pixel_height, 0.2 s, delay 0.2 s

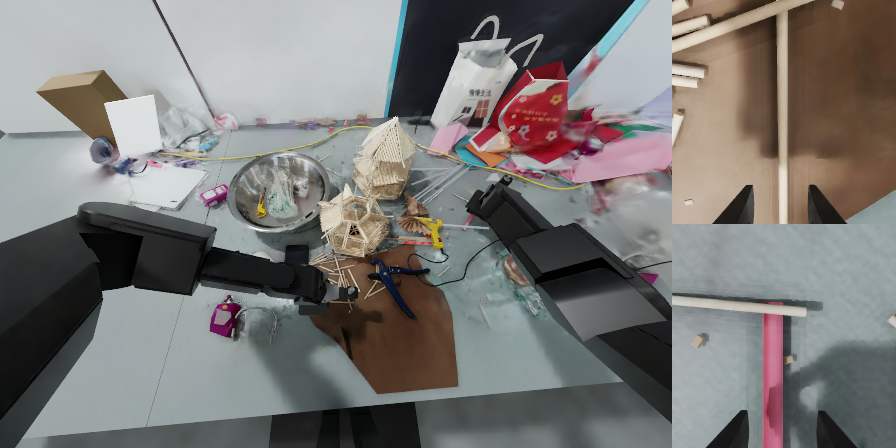R 475 612 386, 25 93 29, 77 -1 -63, 31. L -48 611 108, 11 99 0, -4 1 -100, 24. Base. Camera 650, -1 87 49, 100 1 0

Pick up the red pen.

R475216024500499500499 L320300023500500500500 B500500500
